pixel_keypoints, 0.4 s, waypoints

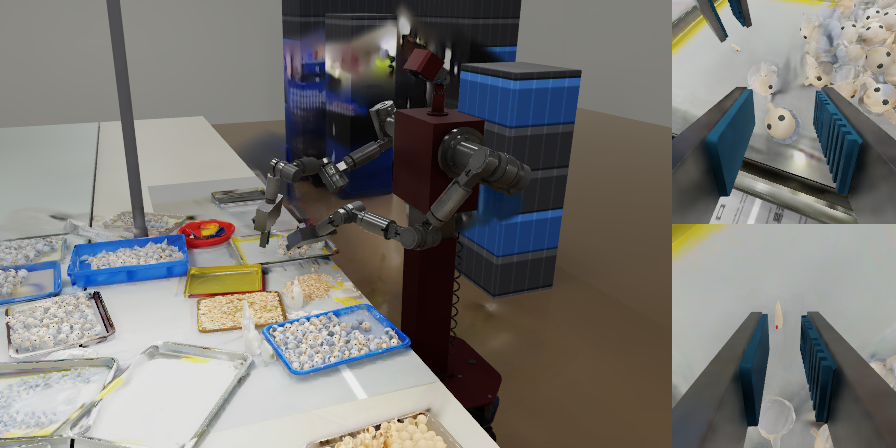R -255 65 2140, -18 86 48, 27 -43 86, 17. L -145 76 2087, -53 33 78, 78 -17 60, 33. Camera 839, 0 -94 -34

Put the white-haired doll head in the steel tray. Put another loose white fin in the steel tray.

R433477498427523499430518495 L476510497464525496453528499
